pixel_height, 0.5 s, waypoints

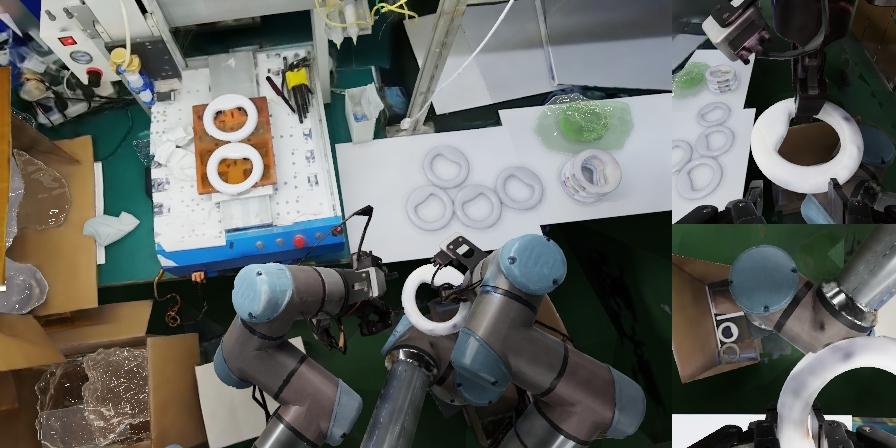R 246 848 104, 0 100 0, -99 0 -13, 28. L 103 806 104, 68 73 9, 13 1 -99, 55. Camera 1220, 0 96 28, 100 0 0

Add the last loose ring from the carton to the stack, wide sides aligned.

R465295372500499500472 L345256360503474491501
